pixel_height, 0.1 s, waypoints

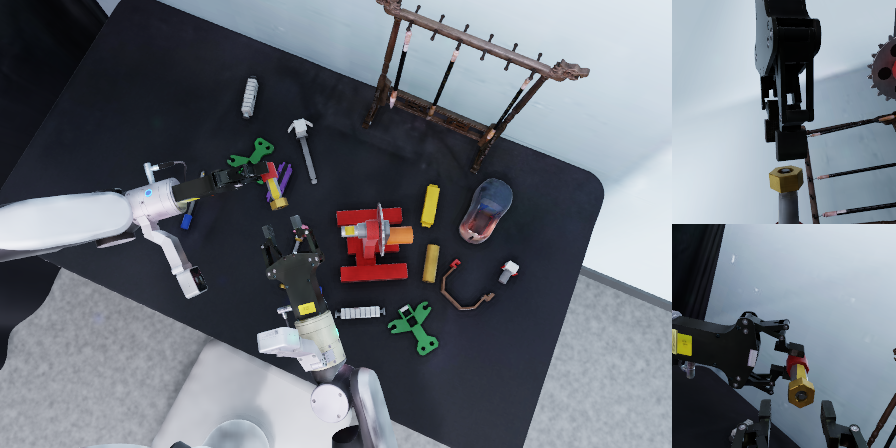R -79 730 168, -32 -21 92, 90 -37 22, 40. L -113 713 259, 96 -16 24, 10 96 26, 24. Camera 1029, 0 97 24, 100 0 0

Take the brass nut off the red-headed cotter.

R285228299510506470501 L261170316500500500476
